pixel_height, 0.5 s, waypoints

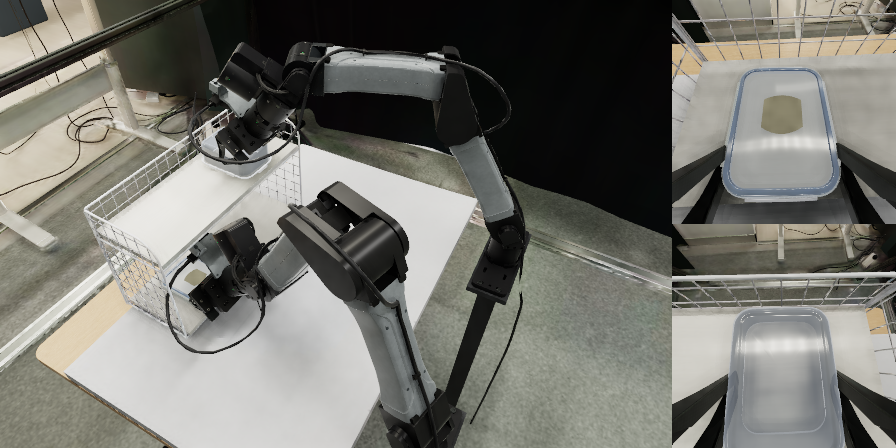R -184 538 764, -54 77 33, 52 -1 86, 82. L -242 744 591, -65 65 39, 52 1 86, 91. Camera 774, 0 70 72, 100 0 0

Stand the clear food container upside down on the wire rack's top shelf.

R241147235500500498490 L211286030500500500490
